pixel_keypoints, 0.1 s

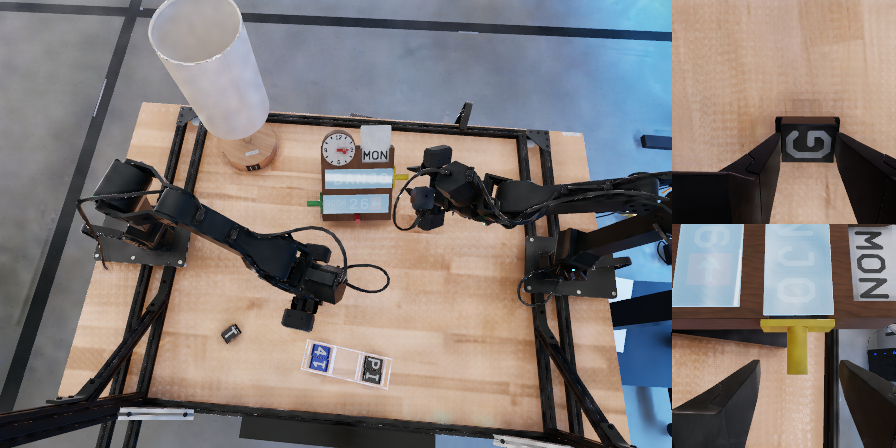R 170 -100 865, -55 -35 76, -1 -90 -43, 45. L -44 157 856, 24 40 88, -23 91 -35, 31. Camera 905, 0 -34 -94

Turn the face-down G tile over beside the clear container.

R616458500574456501576412498 L462593507471616519473603505
